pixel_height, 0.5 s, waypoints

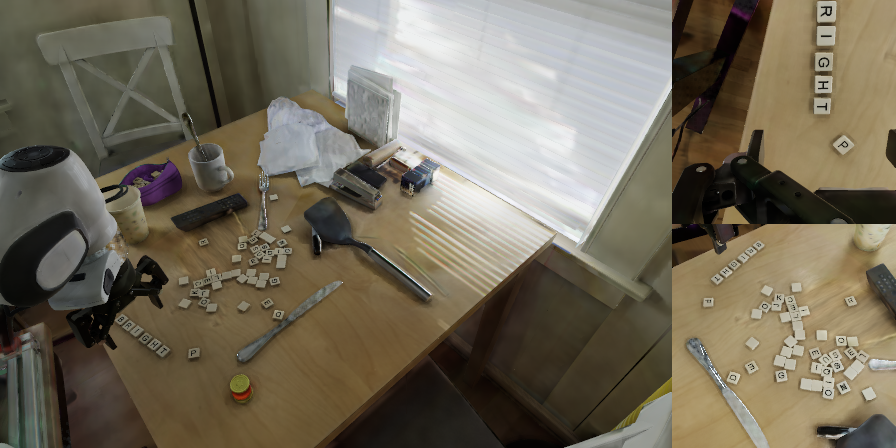R -339 628 404, -1 100 1, 56 0 83, 88. Camera 732, -1 70 71, 100 1 0

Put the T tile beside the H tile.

R141325105499500499499
